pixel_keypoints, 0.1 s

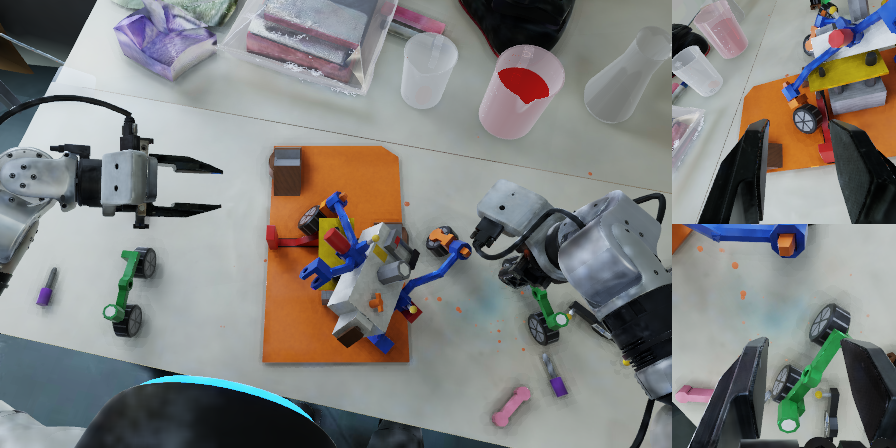R 217 48 600, -13 24 96, 66 -71 26, 39. L -139 -40 556, 91 2 42, -2 100 -1, 31. Camera 682, 0 -37 -93

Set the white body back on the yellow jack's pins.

R716537469645592476654514473 L257437500376483500377409500
